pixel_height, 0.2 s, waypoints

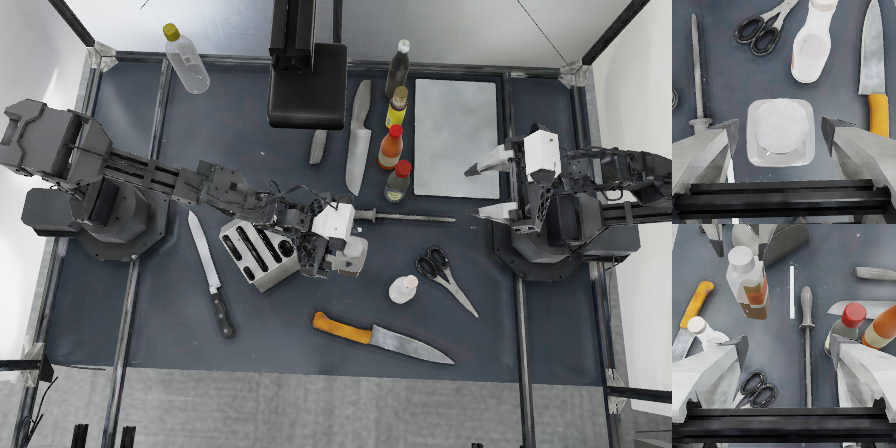R 230 739 257, -81 58 3, 4 0 100, 62. L 22 858 190, 68 72 -13, -19 0 -98, 61. Camera 1037, 0 96 26, 100 0 0

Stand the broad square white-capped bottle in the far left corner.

R472192298 L350247173500500500501
